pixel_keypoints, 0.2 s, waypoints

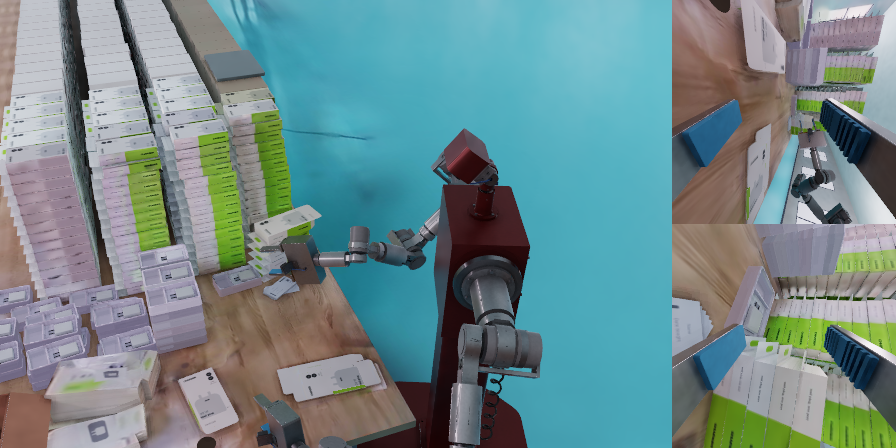R -200 111 2003, -88 5 48, -29 -85 -44, 74. L -168 442 1549, -52 -22 82, -15 -93 -35, 73. Base. Head 0 54. Camera 1339, 0 -83 -56

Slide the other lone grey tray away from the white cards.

R468554500439576501429534499 L452820500425756499432809501 B508506494 E500500
